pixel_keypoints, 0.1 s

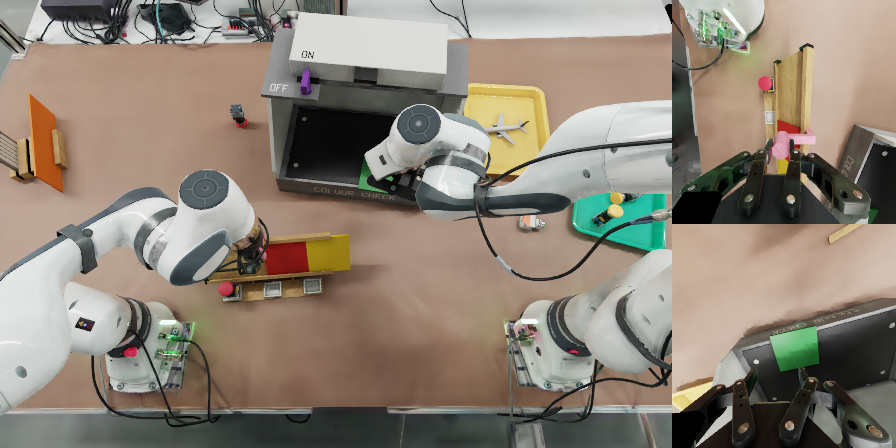R 161 -144 965, 7 5 100, -93 -34 9, 66. L -179 67 867, 2 35 94, -8 -93 35, 26. Camera 1042, -1 -35 -94

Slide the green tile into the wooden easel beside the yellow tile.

R557388508571399508536388505 L413520512425539505425551516
